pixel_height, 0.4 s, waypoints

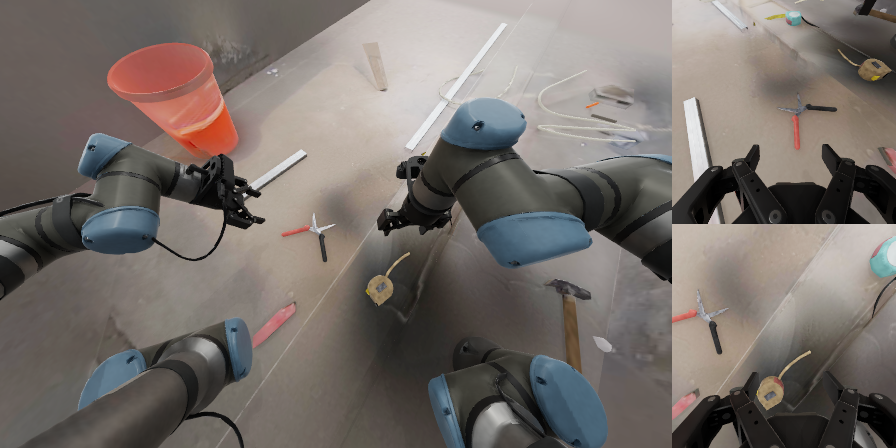R 170 464 195, 0 100 -1, 100 0 4, 87. L -220 490 283, 55 82 16, 28 0 -96, 87. Camera 620, -1 90 43, 100 1 0

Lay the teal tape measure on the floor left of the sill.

R419202136501491500501 L262208130500500500501
